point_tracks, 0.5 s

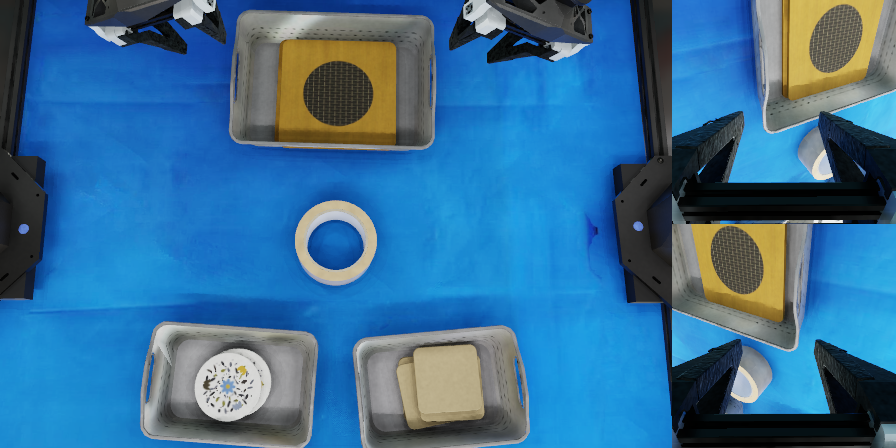R 162 -206 685, -50 15 85, 86 12 49, 54. L -161 -219 697, 47 21 86, 88 -7 -46, 54. Camera 786, 1 -21 -98
0: (563.3, -5.6, 0.583)
1: (451.9, 35.9, 0.667)
2: (500.5, 53.2, 0.703)
10: (118.8, -21.0, 0.594)
11: (224.0, 30.1, 0.680)
12: (174.5, 43.4, 0.715)

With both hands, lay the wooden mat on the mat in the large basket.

0: (563.8, -2.4, 0.595)
1: (456.6, 40.1, 0.683)
2: (506.3, 57.7, 0.716)
10: (114.5, -21.7, 0.596)
11: (220.1, 29.5, 0.682)
12: (169.9, 43.1, 0.716)
